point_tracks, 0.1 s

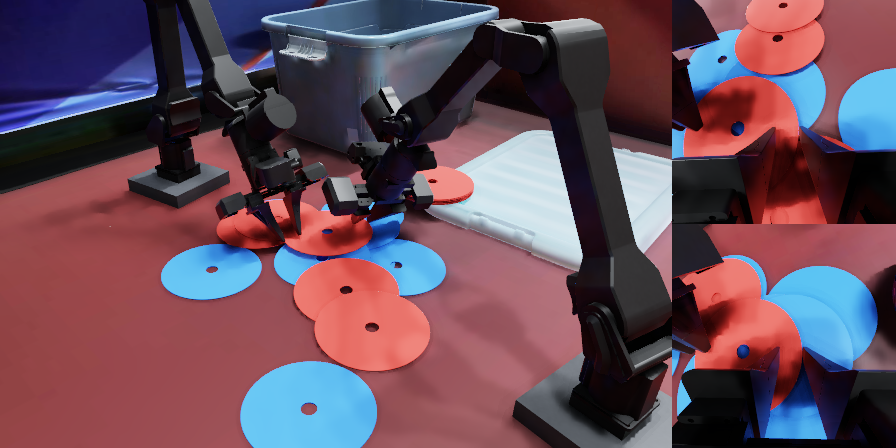R 47 -10 979, -34 54 77, 89 -8 45, 26. L -77 13 940, 39 92 2, -86 37 -36, 26. Camera 499, 0 -87 -49
0: (392.1, 175.8, 0.886)
1: (351.3, 219.0, 0.968)
2: (374.6, 217.1, 0.989)
10: (260.7, 165.1, 0.938)
11: (276.9, 237.2, 0.932)
12: (301.4, 226.8, 0.948)

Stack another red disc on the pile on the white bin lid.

0: (388.6, 176.4, 0.883)
1: (347.9, 220.2, 0.964)
2: (371.1, 218.3, 0.985)
10: (264.6, 162.9, 0.939)
11: (281.4, 234.8, 0.935)
12: (305.5, 224.2, 0.951)
